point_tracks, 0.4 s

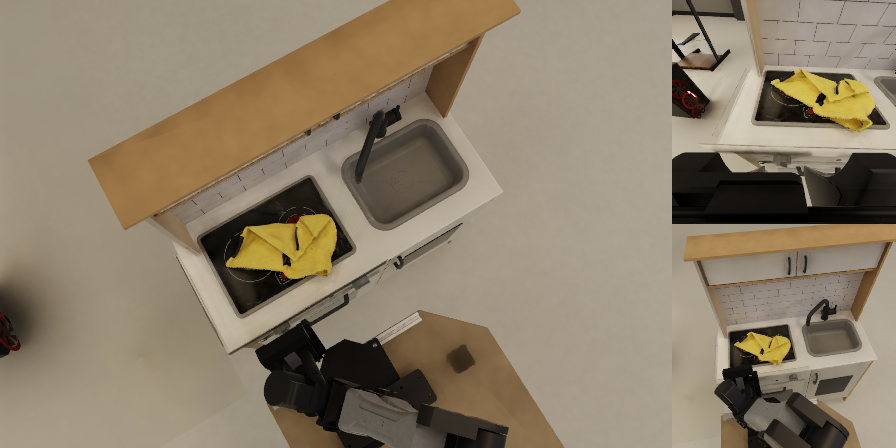R -96 228 1155, -42 -57 70, 85 -52 9, 58. Camera 1182, 0 -23 -97
0: (311.7, 384.6, 1.071)
1: (271.1, 348.8, 1.151)
2: (304.8, 327.9, 1.158)

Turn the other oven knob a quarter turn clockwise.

0: (349.1, 362.3, 1.055)
1: (306.1, 328.9, 1.139)
2: (340.2, 308.5, 1.147)
